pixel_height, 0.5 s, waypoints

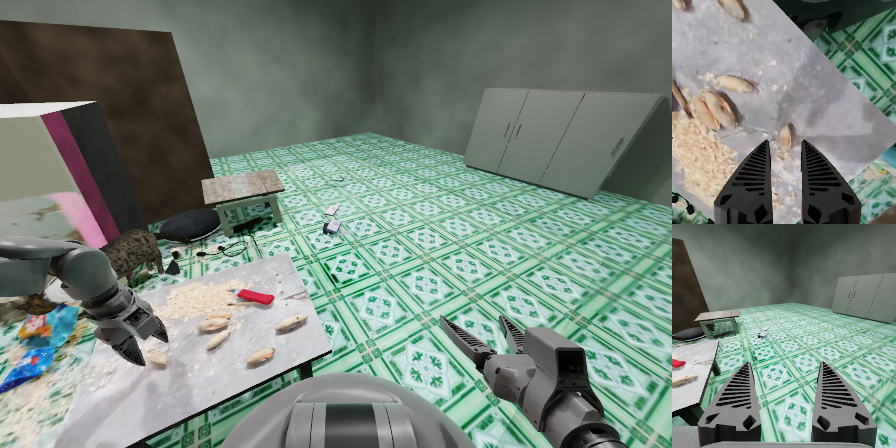R 297 450 306, 0 37 93, 100 0 0, 119. L -498 629 339, -3 100 5, -35 4 -93, 55. Base. Camera 689, 0 54 84, 100 0 0

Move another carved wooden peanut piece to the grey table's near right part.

R473321239 L152349060500500500490 B500500500
